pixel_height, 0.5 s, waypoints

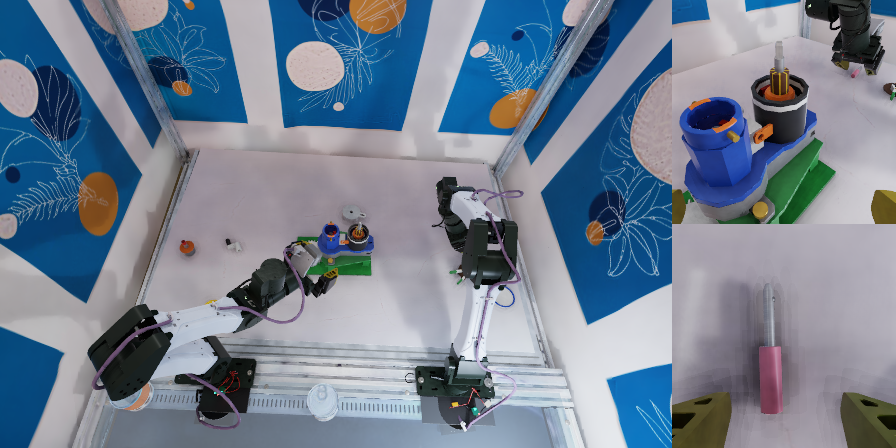R 432 959 577, 50 87 0, 10 -6 -99, 52. L -18 822 423, 71 25 66, 68 0 -73, 88. Camera 991, 2 84 55, 100 -3 0

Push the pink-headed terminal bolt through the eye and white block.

R461240014502497502499 L321260169500501500501
